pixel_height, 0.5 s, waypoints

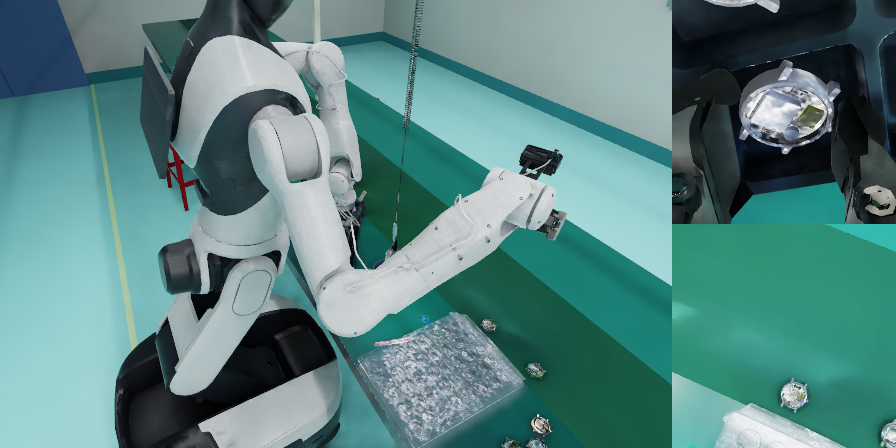R 409 525 684, 50 60 62, 78 0 -62, 120. L 20 865 986, 0 100 0, 39 0 92, 34. Camera 886, 0 62 78, 100 0 0

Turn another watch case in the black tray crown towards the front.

L343238037500438500496
